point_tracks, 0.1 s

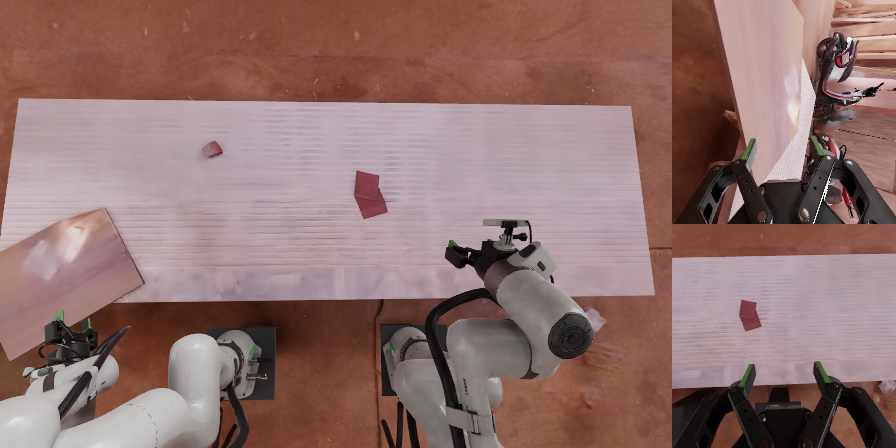R 329 48 767, -3 -34 94, 100 -2 3, 91. L -825 289 969, -49 -68 55, -22 -52 -83, 85. Camera 1132, 5 -13 -99
0: (493.5, 265.9, 0.655)
1: (446.7, 243.6, 0.766)
2: (490.8, 242.7, 0.769)
10: (73.4, 350.9, 0.903)
11: (56.4, 311.5, 0.925)
12: (87.5, 320.6, 1.013)

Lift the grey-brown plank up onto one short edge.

10: (76.0, 364.2, 0.918)
11: (57.1, 325.3, 0.928)
12: (85.8, 330.2, 1.017)
